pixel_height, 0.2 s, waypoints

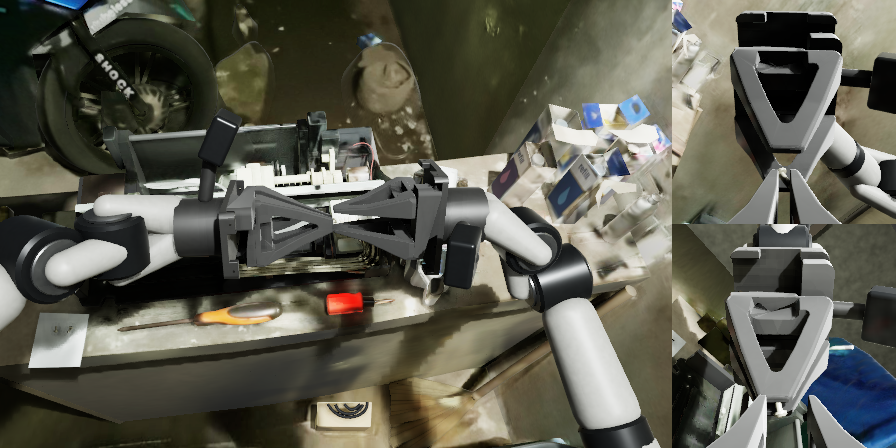R 39 432 232, -100 0 -6, -4 -77 63, 17. L 15 437 227, 100 0 6, 4 -64 -76, 5. Camera 713, 6 88 46, 100 -7 0

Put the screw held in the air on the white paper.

R345219280500500500501 L321224276500500500496
